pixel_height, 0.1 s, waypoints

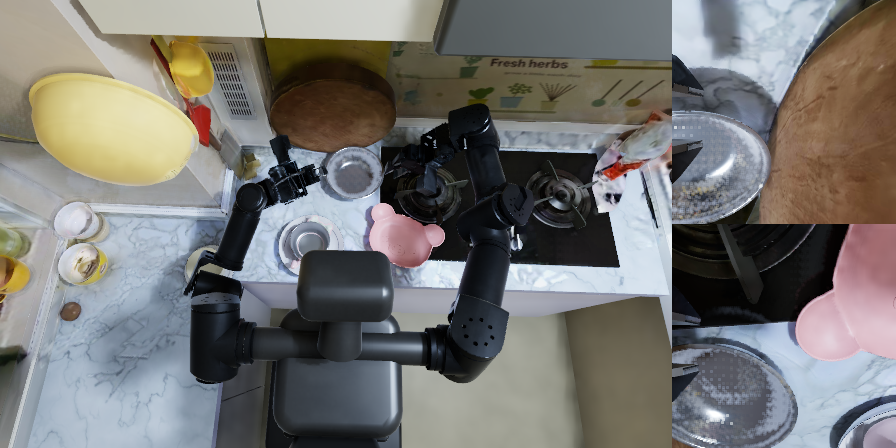R 176 1086 547, -56 83 1, -82 -55 13, 31. L -50 1085 542, 43 73 53, 83 -56 9, 33. Camera 1172, 0 95 33, 100 0 0

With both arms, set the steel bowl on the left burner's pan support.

R390172079500500500501 L321173079500500500501
